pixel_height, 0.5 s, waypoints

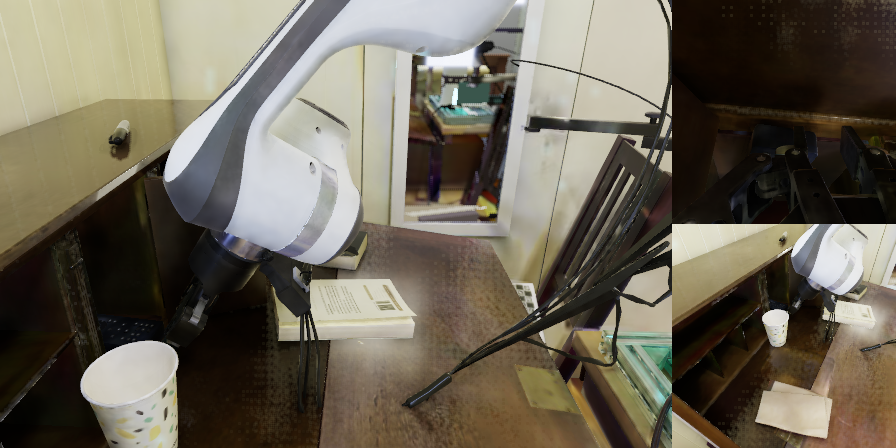R -209 384 504, -57 82 -3, 7 1 -100, 30. Camera 428, 0 41 91, 100 0 0

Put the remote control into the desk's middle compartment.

R149352028498497512499
